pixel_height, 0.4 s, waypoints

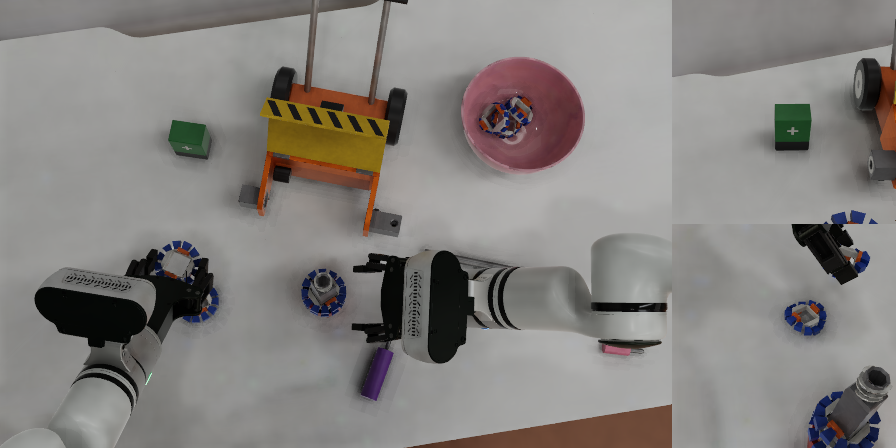R 35 895 149, -62 77 13, 3 -14 99, 58. L -178 876 180, 13 71 69, 98 -1 -17, 52. Camera 975, 0 97 25, 100 0 0

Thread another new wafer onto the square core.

R376297076507478493501 L217282119500523501459
